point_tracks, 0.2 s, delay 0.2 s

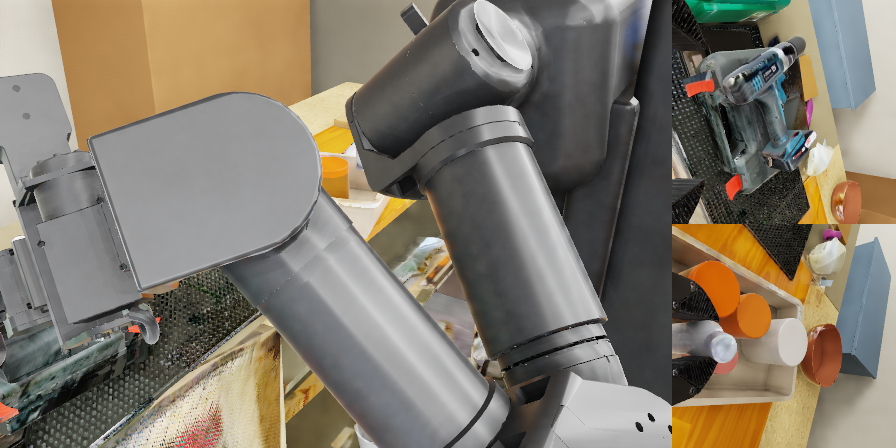R 48 -191 1226, -82 48 32, 8 -45 89, 30. L -258 71 566, -50 25 83, 80 -25 55, 105. Camera 804, 0 -89 -45
0: (416.7, 86.6, 1.188)
1: (360.9, 126.0, 1.204)
2: (362.2, 117.6, 1.248)
10: (57.0, 282.8, 0.466)
11: (108.1, 285.2, 0.601)
12: (-44.9, 331.7, 0.531)

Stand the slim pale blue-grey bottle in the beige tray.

0: (416.6, 101.9, 1.200)
1: (361.9, 138.3, 1.229)
2: (362.4, 134.9, 1.247)
